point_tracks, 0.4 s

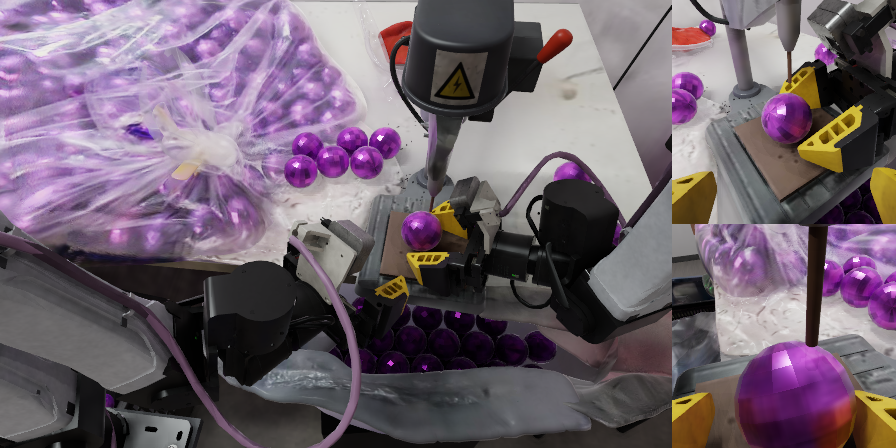R 119 20 603, -86 -17 48, 45 -71 55, 68. L 37 46 524, 70 -43 57, 71 54 -46, 79. Camera 550, -5 -61 -79
0: (519.9, 257.3, 0.545)
1: (413.4, 264.0, 0.579)
2: (435.8, 215.8, 0.627)
10: (289.8, 320.2, 0.455)
11: (401.1, 289.4, 0.501)
12: (337.9, 239.7, 0.547)

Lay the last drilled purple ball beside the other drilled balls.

0: (518.7, 251.2, 0.546)
1: (414.7, 251.9, 0.585)
2: (433.8, 212.7, 0.623)
10: (289.6, 320.0, 0.455)
11: (401.2, 289.6, 0.501)
12: (337.8, 239.5, 0.547)
